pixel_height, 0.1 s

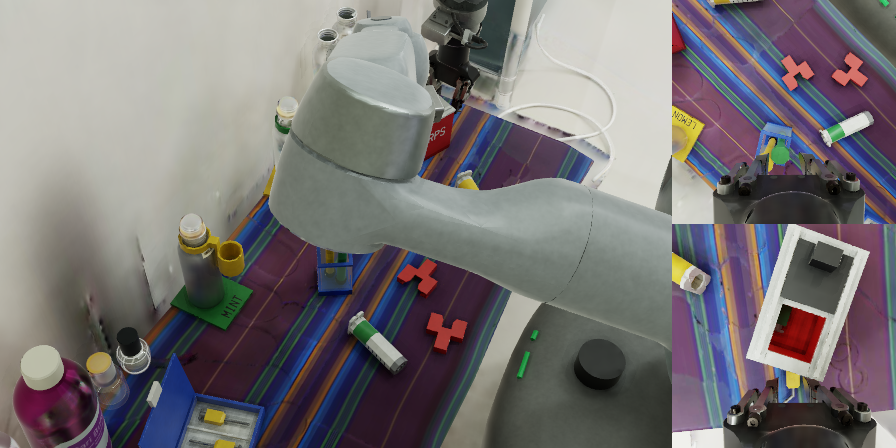R 182 1048 1077, -2 100 2, -83 -2 56, 28. L 21 915 729, -10 99 5, 31 8 -95, 35. Camera 1068, 0 78 62, 100 0 0

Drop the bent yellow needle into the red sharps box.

R441117012500499500497 L352226153500500500501
